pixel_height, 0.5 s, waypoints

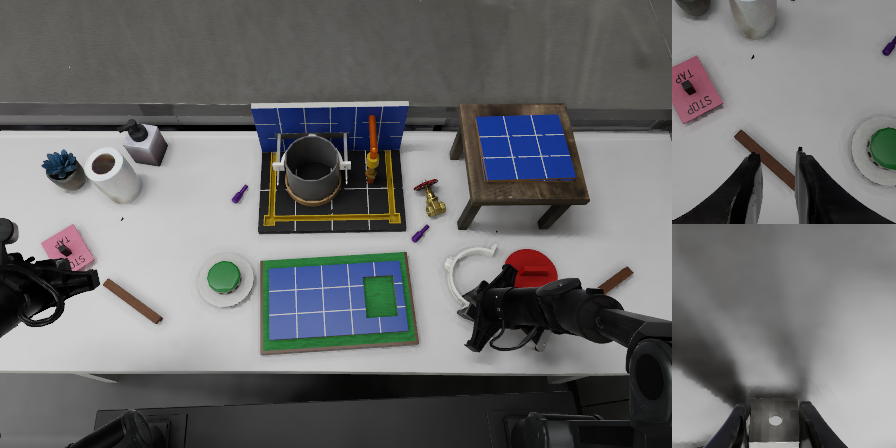R 233 831 216, -35 91 21, -53 0 -85, 22. L -357 567 198, -9 80 60, 99 1 14, 17. Camera 849, 0 91 42, 100 0 0

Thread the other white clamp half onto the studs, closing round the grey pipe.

R472306047502496500478 L053268283500500500501
